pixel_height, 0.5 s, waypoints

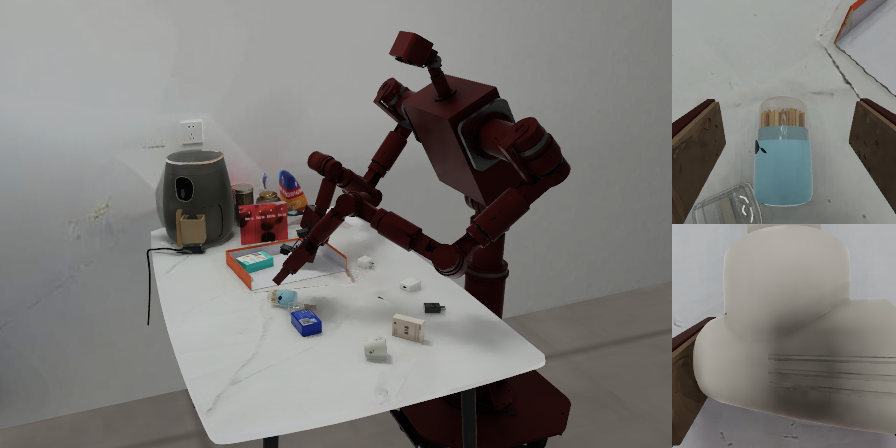R -91 799 1907, -30 95 -10, -37 -2 93, 56. L -147 750 1649, -62 77 16, 25 0 97, 58. Camera 841, 0 34 94, 100 0 0

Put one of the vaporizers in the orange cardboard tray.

R287244053498539504489 L282275091500500500499
